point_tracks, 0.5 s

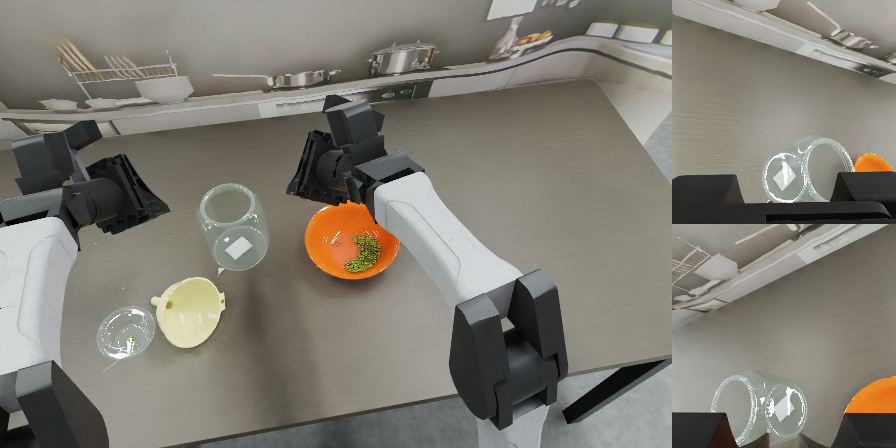R -63 -51 820, -52 -14 84, 82 21 54, 25. L -282 -18 790, 25 -24 94, 88 -34 -33, 23. Camera 824, 0 -58 -82
0: (335.8, 200.5, 0.719)
1: (285.9, 189.6, 0.808)
2: (309.3, 196.1, 0.832)
10: (105.8, 231.9, 0.677)
11: (168.2, 207.6, 0.783)
12: (147.5, 217.0, 0.796)

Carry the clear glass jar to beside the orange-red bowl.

0: (300.6, 203.7, 0.708)
1: (258.6, 187.6, 0.801)
2: (283.2, 195.1, 0.823)
10: (130.5, 227.0, 0.683)
11: (185.0, 198.0, 0.788)
12: (166.0, 210.6, 0.802)
